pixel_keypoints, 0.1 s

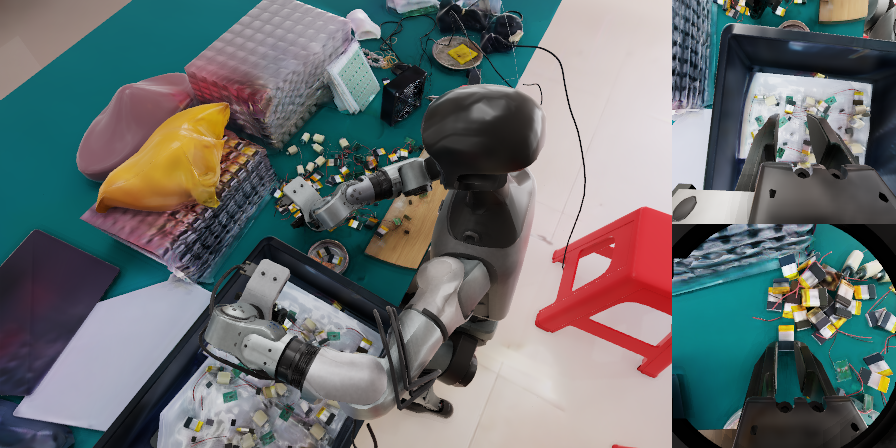R -73 -12 991, -39 5 92, 73 -60 33, 17. L -105 149 746, 23 5 97, 90 38 -23, 30. Camera 867, 0 -51 -86

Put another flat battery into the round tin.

R495479475468497474474487471 L410646500453639499426618501
